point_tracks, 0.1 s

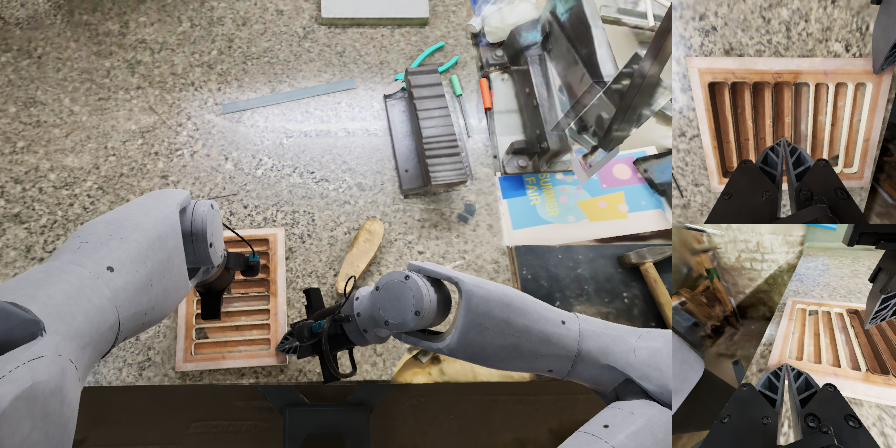R -87 198 740, -77 37 52, -23 -92 33, 0. L -186 102 765, 1 34 94, 6 94 -34, 0. Camera 787, 0 -34 -94
0: (339.5, 328.7, 0.678)
1: (282.6, 354.4, 0.737)
2: (280.2, 341.8, 0.743)
10: (203.4, 267.3, 0.652)
11: (223.3, 291.7, 0.761)
12: (223.5, 279.8, 0.768)

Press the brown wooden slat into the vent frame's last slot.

0: (339.5, 328.7, 0.678)
1: (282.6, 354.4, 0.737)
2: (280.3, 341.8, 0.743)
10: (204.4, 268.2, 0.657)
11: (223.9, 292.2, 0.766)
12: (224.2, 280.4, 0.773)
